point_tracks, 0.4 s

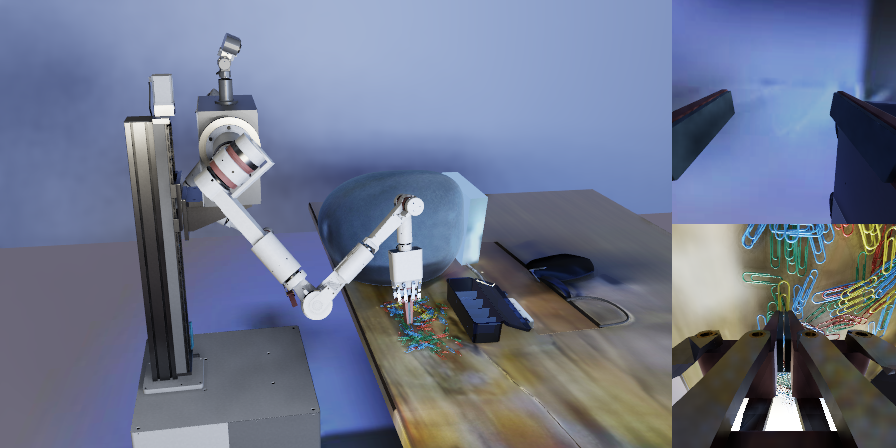R 196 253 1790, 6 98 19, 95 -12 29, 1. L -170 313 2668, 30 88 38, 18 34 -92, 78. Base. Camera 873, 0 -94 -34
0: (406.2, 274.7, 1.767)
1: (404.6, 318.1, 1.787)
2: (411.7, 316.9, 1.793)
10: (284.2, 276.3, 2.622)
11: (295.5, 307.0, 2.622)
12: (292.5, 296.1, 2.713)
base: (0.000, 0.000, 0.000)

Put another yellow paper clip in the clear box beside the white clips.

0: (406.3, 270.5, 1.762)
1: (404.4, 314.1, 1.781)
2: (411.2, 313.0, 1.787)
10: (284.3, 276.3, 2.622)
11: (295.6, 307.0, 2.622)
12: (292.6, 296.1, 2.713)
